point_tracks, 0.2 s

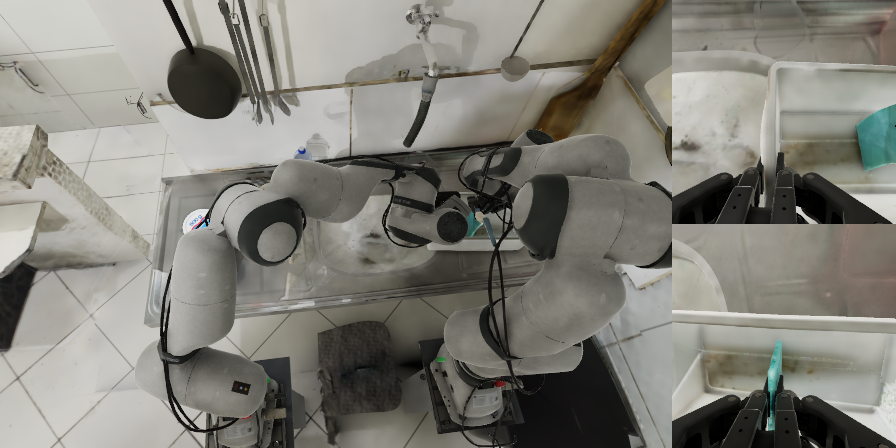R 447 -28 1171, -8 49 87, 100 4 7, 7. L 289 6 1159, 10 -1 99, 99 -2 -10, 14. Camera 1135, -2 -47 -88
0: (495.7, 193.5, 1.067)
1: (474.2, 214.8, 1.170)
2: (482.5, 215.1, 1.172)
10: (435.2, 226.5, 1.040)
11: (434.5, 225.9, 1.157)
12: (423.4, 226.1, 1.161)

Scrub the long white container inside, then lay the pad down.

0: (484.3, 200.5, 1.076)
1: (460.6, 221.6, 1.174)
2: (466.5, 222.3, 1.178)
10: (434.4, 227.1, 1.041)
11: (431.4, 226.8, 1.159)
12: (424.8, 226.9, 1.161)
